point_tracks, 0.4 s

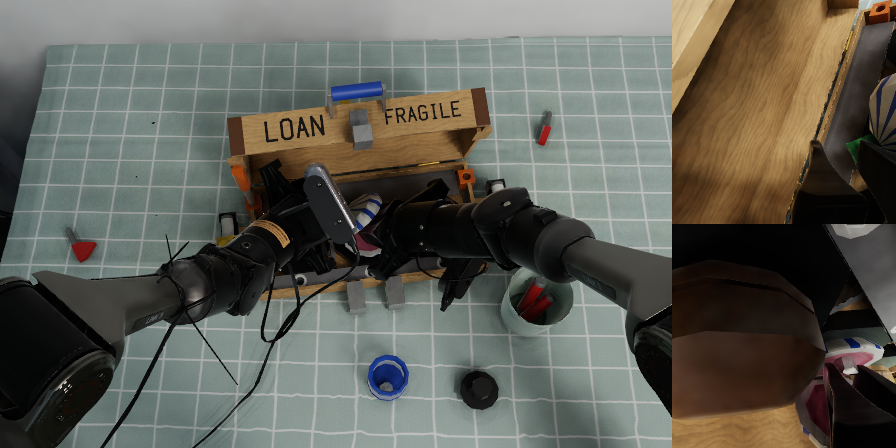R 45 9 865, -56 4 83, -53 74 -40, 13. L -12 -38 868, 45 -44 78, 46 86 22, 30. Camera 849, -3 -38 -93
0: (438.4, 227.4, 0.766)
1: (379.0, 221.4, 0.872)
2: (365.6, 241.0, 0.859)
10: (276.6, 237.6, 0.775)
11: (335.2, 211.1, 0.874)
12: (316.7, 176.4, 0.863)

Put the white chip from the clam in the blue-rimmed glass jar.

0: (447.4, 227.2, 0.759)
1: (385.2, 223.2, 0.864)
2: (373.6, 239.8, 0.852)
10: (276.7, 237.9, 0.775)
11: (335.2, 211.3, 0.874)
12: (317.0, 176.8, 0.863)
